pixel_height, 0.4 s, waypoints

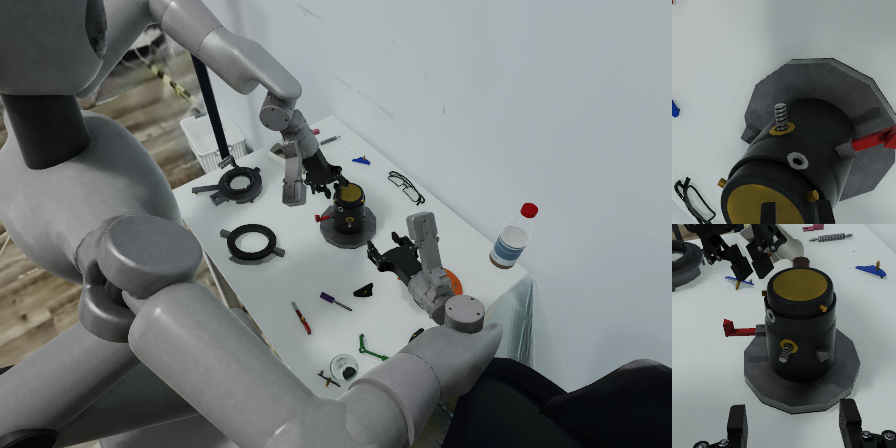R 103 693 505, -40 31 86, 91 1 42, 50. L -6 711 669, 40 92 -3, -91 40 14, 21. Camera 878, 0 78 63, 100 0 0

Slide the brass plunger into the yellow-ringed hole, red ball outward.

R385244185500500500499 L310149164510534524501
